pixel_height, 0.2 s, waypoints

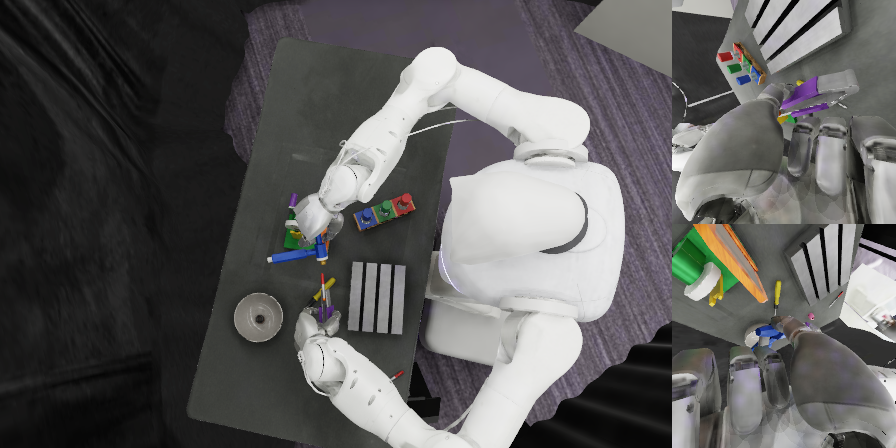R -43 1194 209, 4 98 -17, 99 -1 17, 13, tips -47 -78 195, -46 -99 193, -28 -72 101, -7 -73 95, 13 -82 86. L -22 1266 28, 43 85 32, -90 44 3, 28, tips -47 72 195, -47 111 196, -26 75 101, -7 77 96, 12 80 85. Camera 1402, 0 98 21, 100 0 0

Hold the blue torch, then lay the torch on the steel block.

R319240208500500500487t500500500i500500500m500500500 L314317140478510512472i500500500m500500500
